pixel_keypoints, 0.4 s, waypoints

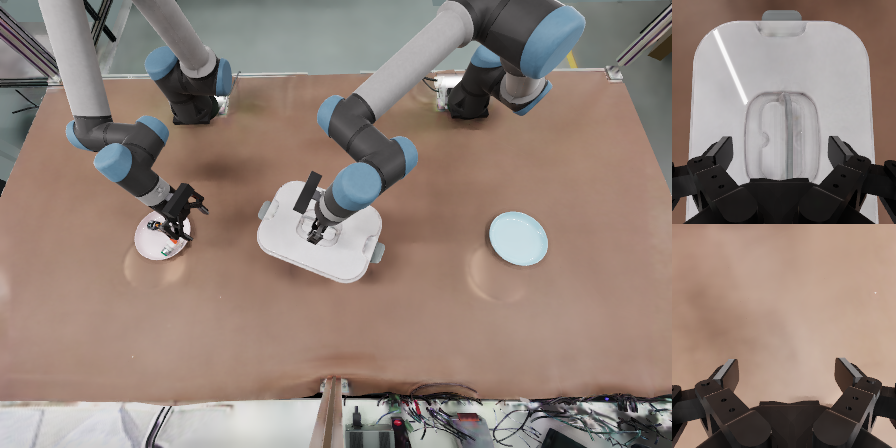R -419 4 877, 28 51 81, -33 84 -42, 85. L -46 -10 763, -30 20 93, 37 -88 30, 85. Camera 940, -2 -34 -94

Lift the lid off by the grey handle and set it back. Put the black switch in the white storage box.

R283470541317468549303517559 L495478501491467502475523499
